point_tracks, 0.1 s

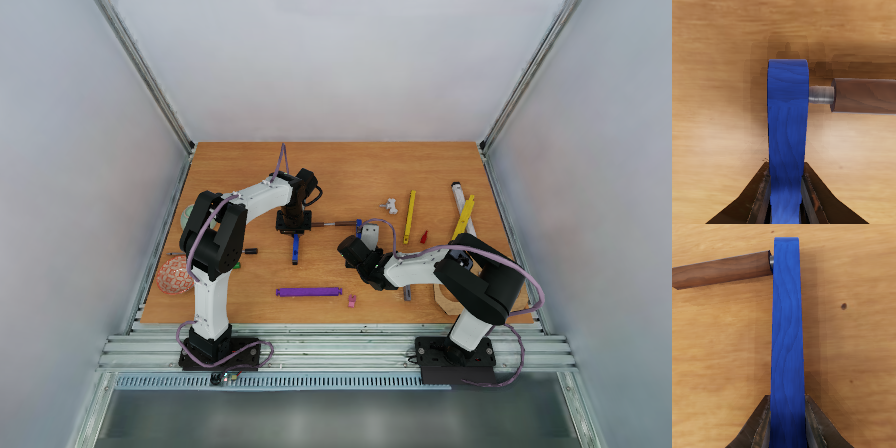R 72 75 922, -8 -25 96, 99 9 11, 14. L -125 32 941, -3 52 86, 100 0 4, 14. Camera 858, 0 -51 -86
0: (366.4, 262.9, 0.806)
1: (354.0, 247.9, 0.920)
2: (364.7, 248.8, 0.924)
10: (292.8, 213.5, 0.838)
11: (301.7, 234.2, 0.942)
12: (291.0, 234.2, 0.940)

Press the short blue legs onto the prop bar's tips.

0: (366.1, 263.0, 0.806)
1: (355.5, 248.3, 0.920)
2: (361.8, 248.7, 0.922)
10: (294.6, 213.1, 0.838)
11: (302.2, 233.6, 0.941)
12: (295.8, 233.5, 0.941)
